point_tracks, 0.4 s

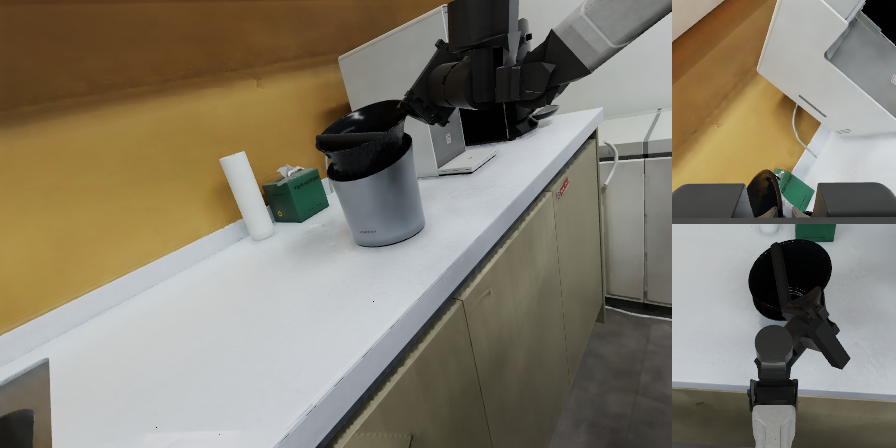R 118 -202 571, -17 -38 91, 81 48 35, 10. Camera 245, -29 -90 -31
0: (434.9, 112.9, 0.462)
1: (397.6, 102.8, 0.566)
2: (410.3, 113.2, 0.576)

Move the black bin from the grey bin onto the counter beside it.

0: (430.2, 86.5, 0.453)
1: (395.1, 85.9, 0.561)
2: (404.4, 92.2, 0.567)
